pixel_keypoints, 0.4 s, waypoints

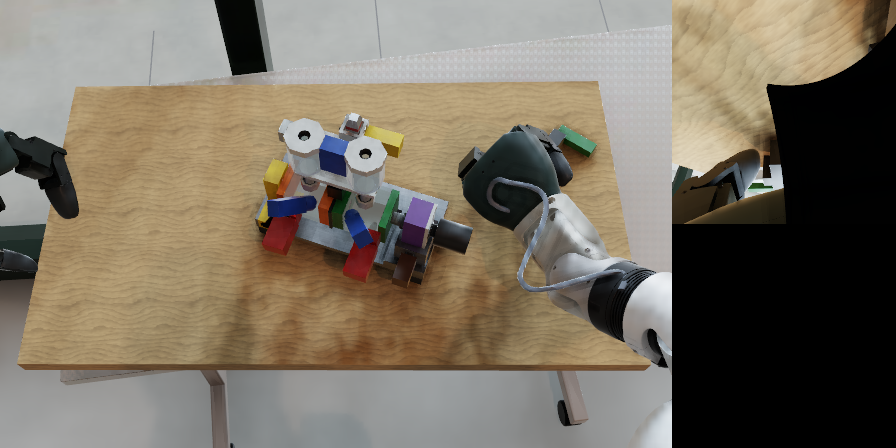R 194 -43 800, 33 0 95, -80 -54 27, 34, tips -27 57 124, -25 98 122, -53 37 50. L -239 9 629, 60 64 48, 37 -76 54, 48, tips 22 51 121, 23 107 118, 49 35 47. Camera 803, -3 -46 -89

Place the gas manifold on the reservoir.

R670429502698458504665427500t501504499i501498500m500500500 L116368500241466502191567498t500500500i500499500m500500500
